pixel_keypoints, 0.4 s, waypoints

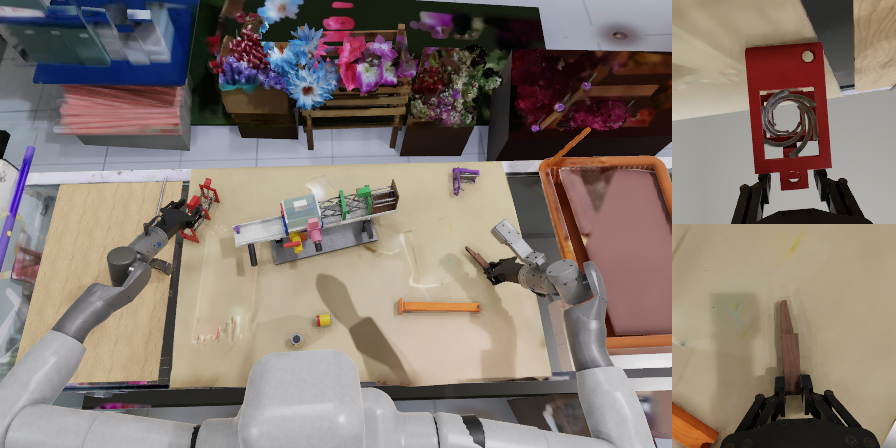R 392 112 1139, -29 -3 96, 80 -56 23, 15. L -373 -46 1146, 29 -54 79, -94 -31 13, 42. Camera 1125, -1 -40 -92

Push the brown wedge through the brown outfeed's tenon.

R685572494650567496656560494 L328512500344467500367480500
